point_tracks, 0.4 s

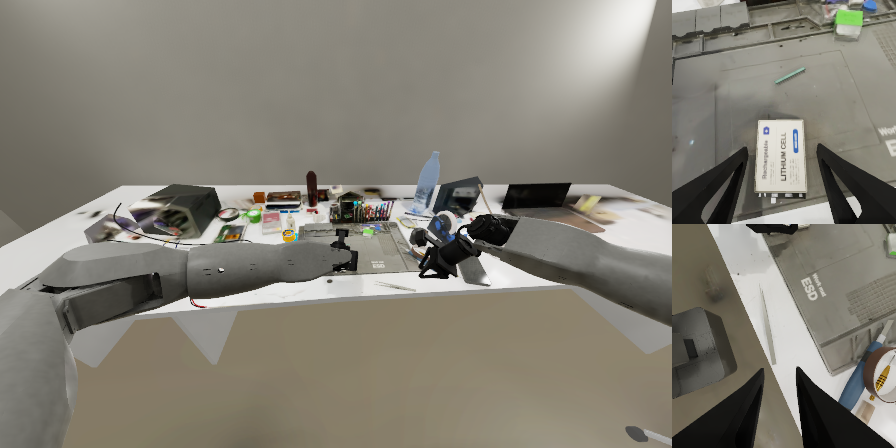R 266 144 616, -47 60 65, 36 -54 76, 33. L 15 134 734, 5 23 97, 99 9 -7, 74. Base. Camera 557, 1 -81 -58
0: (456.5, 251.0, 0.538)
1: (422.4, 277.4, 0.596)
2: (423.0, 265.1, 0.636)
10: (338.9, 258.6, 0.617)
11: (353.0, 262.1, 0.730)
12: (327.4, 259.3, 0.737)
base: (0.000, 0.000, 0.000)

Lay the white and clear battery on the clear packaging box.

0: (456.4, 251.1, 0.538)
1: (422.4, 277.6, 0.595)
2: (423.0, 265.0, 0.636)
10: (338.3, 260.7, 0.621)
11: (352.6, 264.0, 0.734)
12: (326.6, 261.1, 0.741)
